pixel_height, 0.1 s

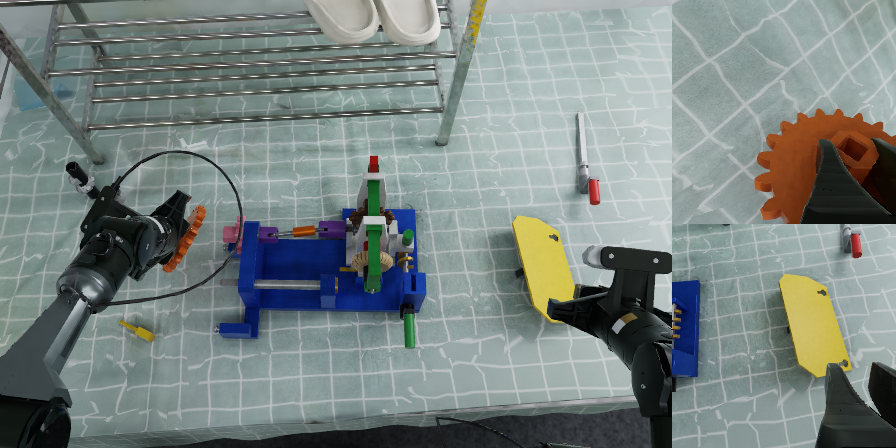R 321 692 228, 9 79 60, 99 -2 -12, 22. L -262 807 366, 0 89 45, 53 -38 76, 26. Camera 899, -1 90 43, 100 1 0

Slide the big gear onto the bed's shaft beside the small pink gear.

R592294208500500500501 L173246098488483488474
